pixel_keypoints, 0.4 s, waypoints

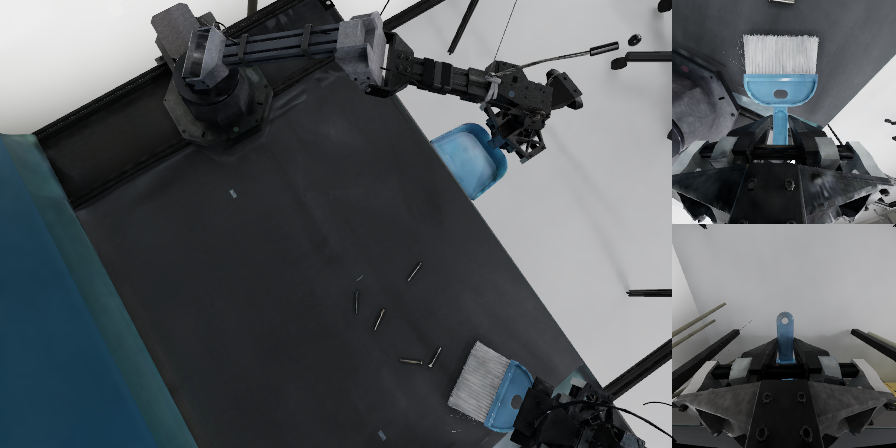R 368 -188 887, 10 10 99, 54 83 -14, 22. L 343 318 650, -5 16 99, 47 -87 16, 24. Camera 792, 0 -18 -98

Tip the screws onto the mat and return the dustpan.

R682356495660379494665389497 L735825526695778518691794524
